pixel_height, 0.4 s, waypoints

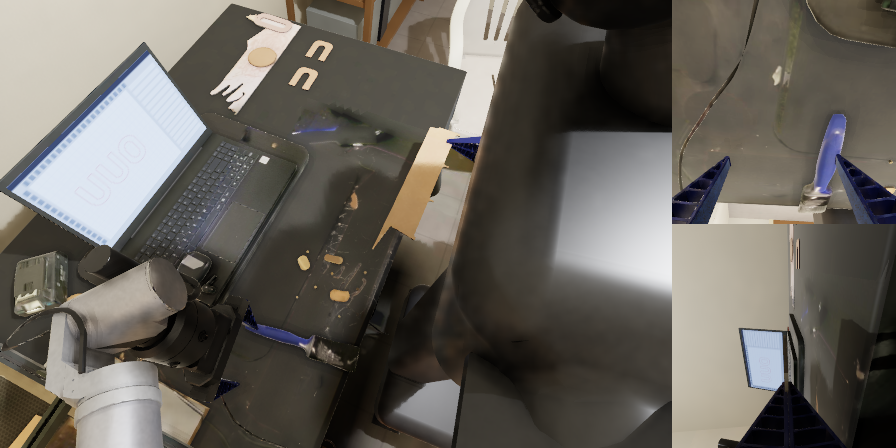R 256 626 513, -92 5 38, 5 100 -2, 3. L -162 660 71, 23 97 -5, 25 0 97, 93. Camera 698, 0 90 44, 100 0 0

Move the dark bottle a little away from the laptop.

R451143072500500500497 L260343041499500496490
